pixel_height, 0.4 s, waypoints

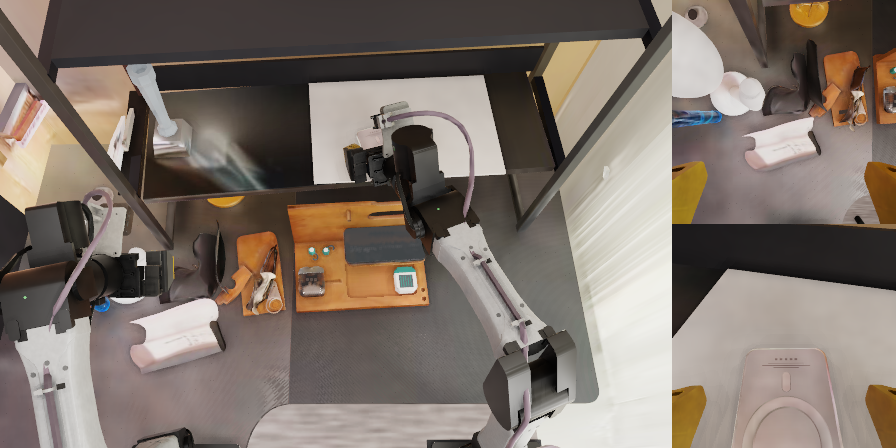R 79 799 517, -25 48 84, 96 0 29, 94. L -321 775 277, 2 89 45, 100 -3 1, 94. Camera 1089, 0 91 41, 100 0 0

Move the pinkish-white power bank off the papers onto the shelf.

R382154256494499498460
